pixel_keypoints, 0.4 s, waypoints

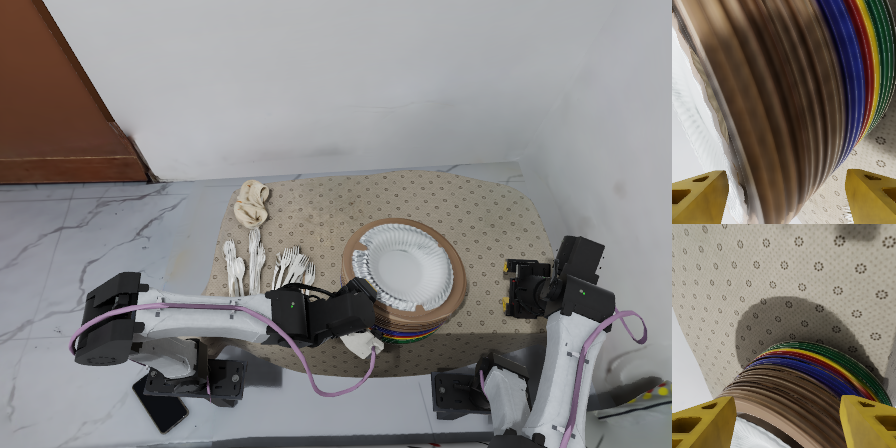R 351 124 838, -9 2 100, -4 100 -2, 54. L 42 159 841, 45 -7 89, -60 71 37, 60. Camera 965, 2 -51 -86

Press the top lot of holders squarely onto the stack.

R707604500672562500671620500 L473662435500653440524610426
